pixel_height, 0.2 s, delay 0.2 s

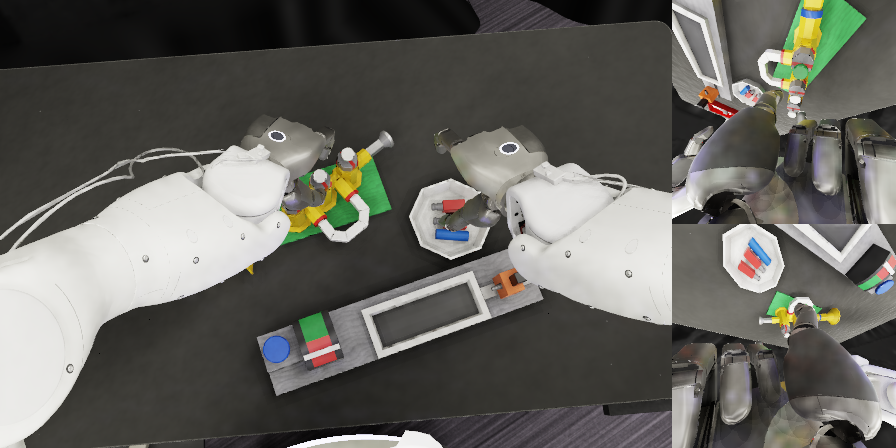R 149 779 249, -15 99 6, 0 6 -100, 82, tips -60 -51 202, -59 -146 199, -28 -76 99, -8 -78 92, 10 -84 81. L -24 828 282, 17 99 3, 7 -4 100, 42, tips -47 74 201, -45 125 201, -19 77 101, 2 79 94, 19 86 84. Camera 956, 0 97 25, 100 0 0

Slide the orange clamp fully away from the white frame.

R508230152498476500502t500500500i500500500 L318174128500500500502t500500500i500500500
